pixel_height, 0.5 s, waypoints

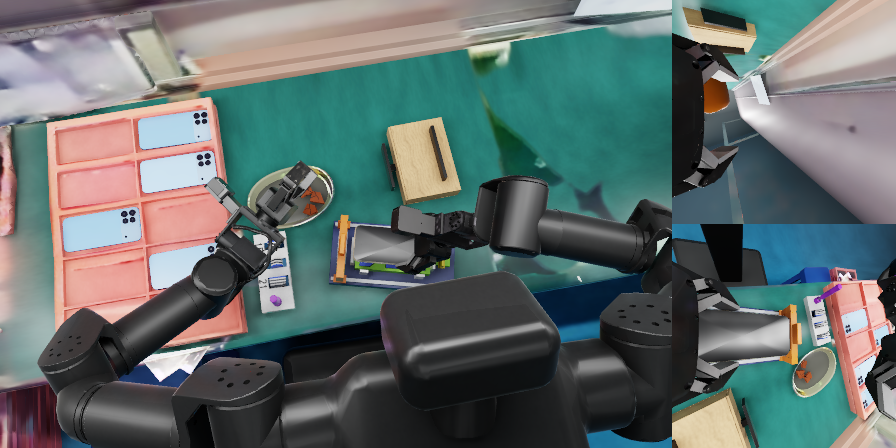R 139 1067 234, -50 87 2, 10 3 99, 79. L -44 913 353, 64 -24 73, -7 -96 -26, 96. Camera 1175, 0 97 26, 100 0 0

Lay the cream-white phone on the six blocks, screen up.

R402252073503497496487 L312166262500500500501
